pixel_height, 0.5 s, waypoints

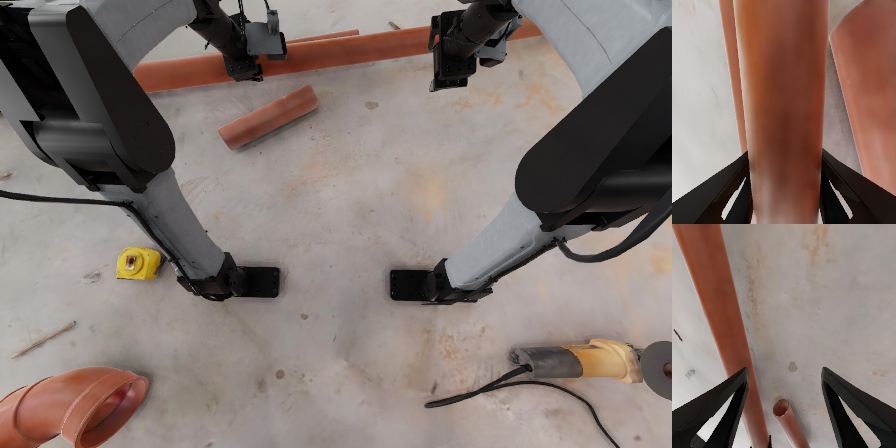R 212 414 411, -5 93 36, 12 37 -92, 77. L -196 458 464, 12 91 39, 17 37 -91, 52. Camera 549, -1 99 16, 100 1 0

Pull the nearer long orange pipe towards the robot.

R435068135500500500499 L316057073500502494460
